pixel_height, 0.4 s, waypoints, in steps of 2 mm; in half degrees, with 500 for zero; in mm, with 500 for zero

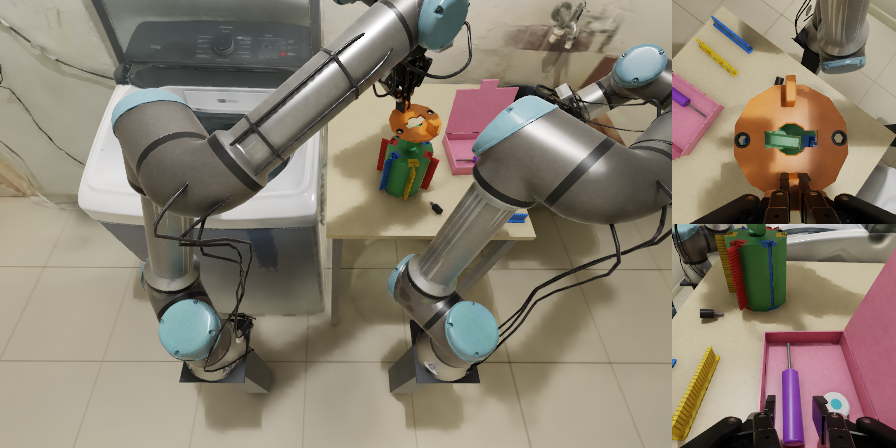R 474 657 655, -71 70 -3, -4 1 100, 36. L 154 491 607, 10 99 -12, -79 0 -62, 10. Camera 1611, 1 85 52, 100 -2 0

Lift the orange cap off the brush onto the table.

R509145477500500500499 L355139555500416500490
